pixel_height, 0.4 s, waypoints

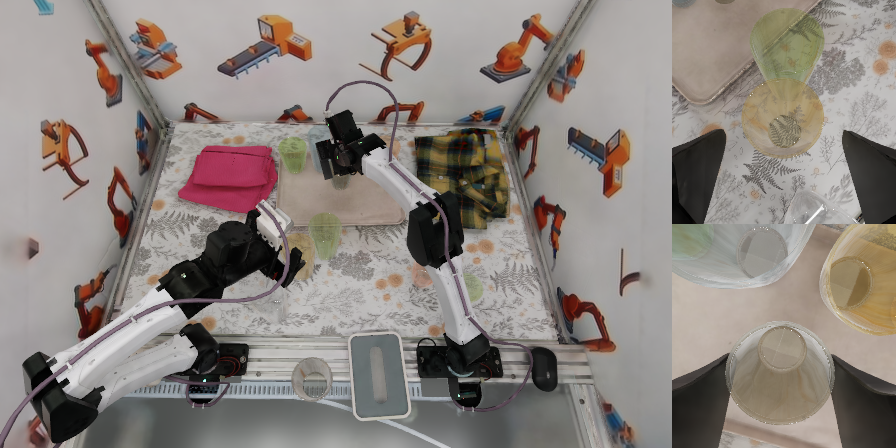R 15 849 643, -21 78 59, 94 0 34, 73. L -109 759 350, 61 47 63, 72 0 -70, 95. Camera 946, 0 88 48, 100 0 0

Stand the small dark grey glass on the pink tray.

R340169096500500500459 L286250182498499502501
